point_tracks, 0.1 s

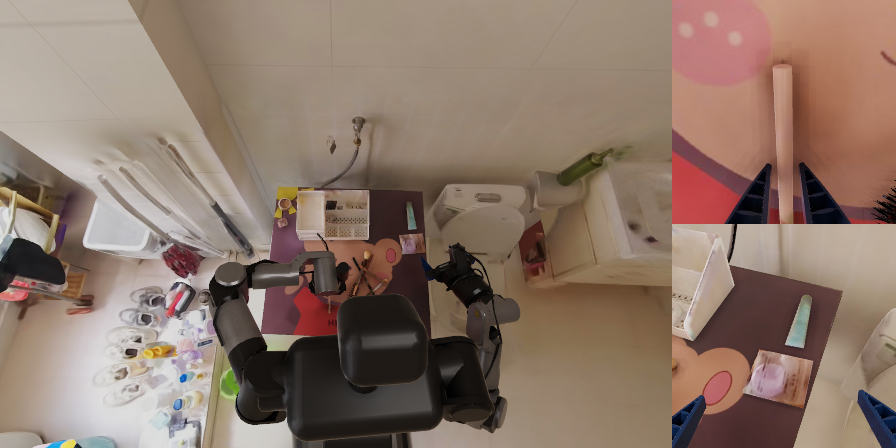R 335 101 1149, -30 -50 82, 93 -33 14, 101. L -26 251 1256, 1 37 93, 100 -4 1, 18. Camera 1273, -1 -37 -93
0: (458.6, 277.0, 1.051)
1: (420.9, 260.7, 1.140)
2: (453.5, 248.3, 1.158)
10: (327.9, 286.5, 1.145)
11: (334.0, 293.1, 1.257)
12: (323.6, 293.5, 1.256)

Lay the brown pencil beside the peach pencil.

10: (328.0, 286.2, 1.141)
11: (335.0, 292.8, 1.253)
12: (322.8, 293.3, 1.253)
